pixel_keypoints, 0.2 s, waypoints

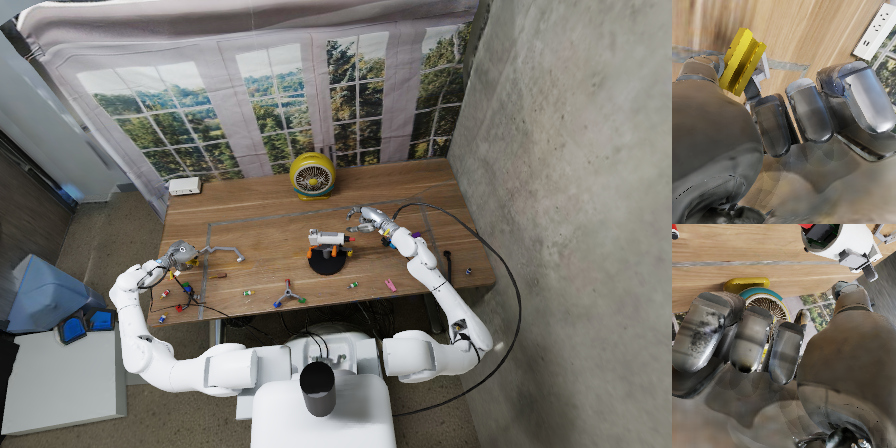R 51 0 1370, -72 34 61, -3 85 -52, 34, tips -39 -143 239, -36 -187 239, -11 -149 138, 8 -150 135, 27 -154 126. L -603 161 1479, -21 34 91, 28 -88 39, 22, tips -51 152 232, -51 183 232, -27 152 133, -6 155 129, 17 164 122. Camera 1406, -1 -55 -84

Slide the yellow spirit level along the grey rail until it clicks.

R537485495511490491512512487t500499500r500500500 L354545484363552484360559490
